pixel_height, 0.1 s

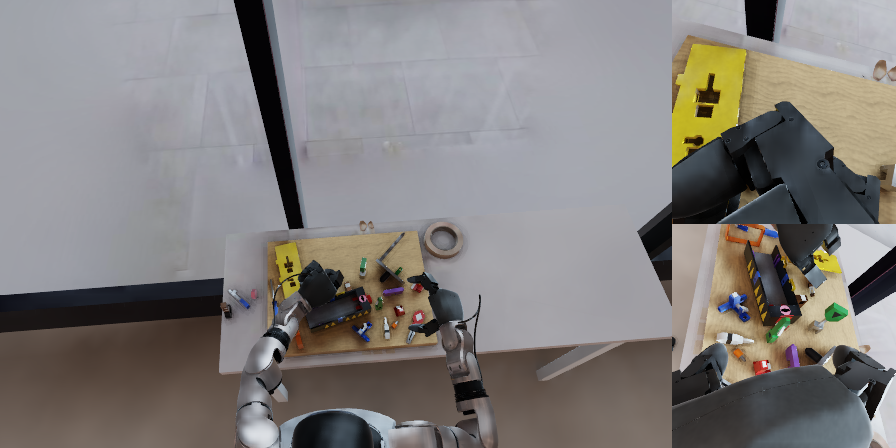R 152 1025 363, -76 59 27, -1 -43 90, 95, tips -17 20 126, -20 128 124, -47 34 57. L -70 1108 471, -6 75 66, 96 -15 25, 29, tips 25 60 120, 29 96 126, 51 33 44. Camera 1173, -2 87 49, 100 2 0

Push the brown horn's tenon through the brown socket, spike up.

R411302148 L319275059500499501483t498505499i499496499
